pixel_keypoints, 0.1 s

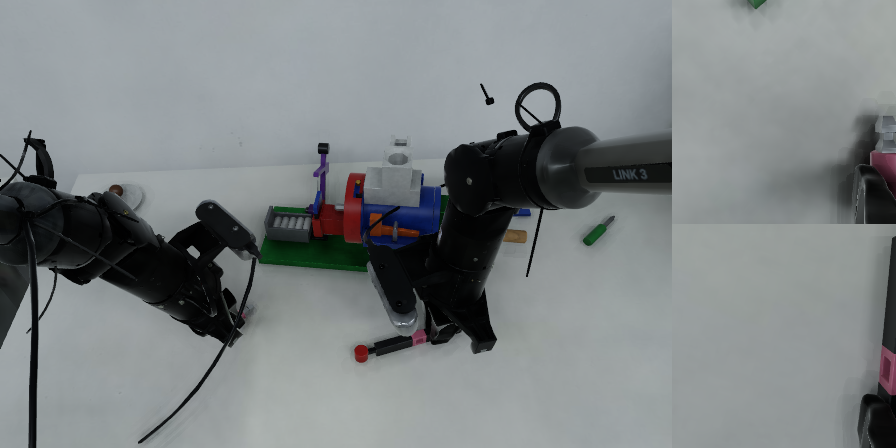R 112 116 622, -8 72 69, -28 -68 68, 10. L -123 109 647, 34 44 83, 66 52 -55, 11. Camera 547, -5 -69 -72

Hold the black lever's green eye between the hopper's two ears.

R627543498605665503598643493 L334586500399649504390632495
